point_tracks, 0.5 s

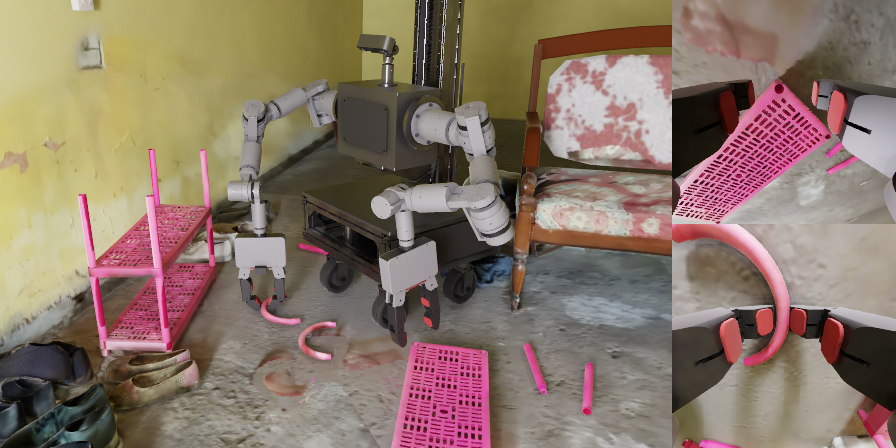R -263 308 2160, 0 94 35, -100 1 -2, 5. L 244 328 1801, 14 91 39, 85 -31 41, 106. Camera 1042, 0 -94 -34
0: (262.6, 278.4, 2.118)
1: (267.5, 308.2, 2.160)
2: (260.6, 308.2, 2.159)
10: (412.4, 297.8, 1.754)
11: (432.4, 323.8, 1.827)
12: (399.4, 339.9, 1.775)

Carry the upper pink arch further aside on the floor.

0: (260.8, 262.9, 2.096)
1: (265.1, 293.2, 2.138)
2: (259.6, 293.3, 2.138)
10: (412.4, 297.8, 1.754)
11: (432.3, 323.8, 1.827)
12: (399.4, 339.9, 1.775)
